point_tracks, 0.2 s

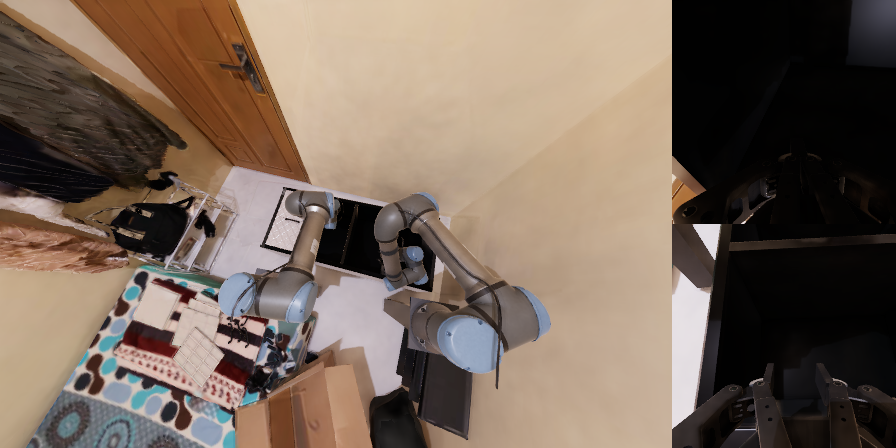R 279 206 1214, -41 19 89, 29 -90 32, 45. L -108 -131 1476, -31 -2 95, -25 97 -6, 1. Camera 1598, -10 -33 -94
0: (391.6, 255.2, 1.106)
1: (378.1, 260.8, 1.203)
2: (380.2, 251.2, 1.224)
10: (326.2, 206.4, 1.362)
11: (322.0, 208.6, 1.476)
12: (322.6, 206.1, 1.477)

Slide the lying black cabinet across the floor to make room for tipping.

0: (391.6, 255.1, 1.106)
1: (378.1, 260.7, 1.203)
2: (380.2, 251.2, 1.224)
10: (326.2, 206.6, 1.363)
11: (321.9, 208.9, 1.477)
12: (322.5, 206.4, 1.478)
